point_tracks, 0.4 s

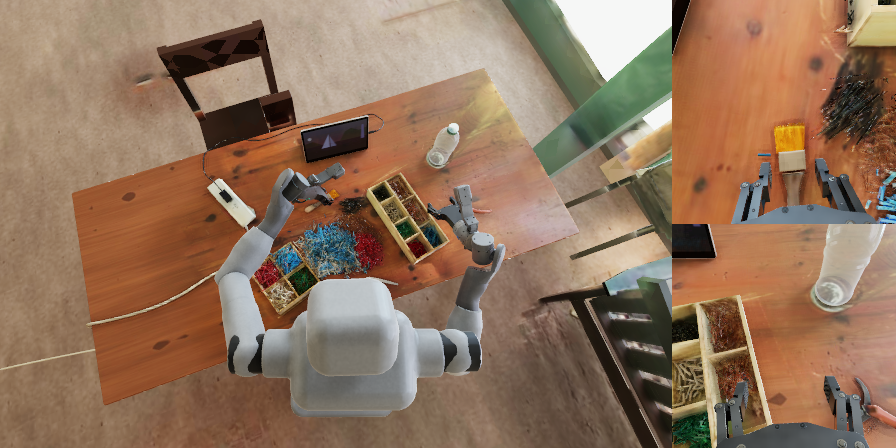R 353 -71 1222, -22 -56 80, 96 -28 7, 72. L -34 -105 1335, 38 2 93, 57 78 -25, 43. Camera 1271, 0 -31 -95
0: (458.3, 222.8, 1.126)
1: (427.9, 206.8, 1.219)
2: (453.7, 199.3, 1.225)
10: (312.6, 192.2, 1.224)
11: (331.7, 202.1, 1.328)
12: (322.0, 189.2, 1.343)

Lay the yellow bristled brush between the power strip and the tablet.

10: (313.3, 193.9, 1.240)
11: (332.0, 203.5, 1.343)
12: (322.4, 190.7, 1.359)
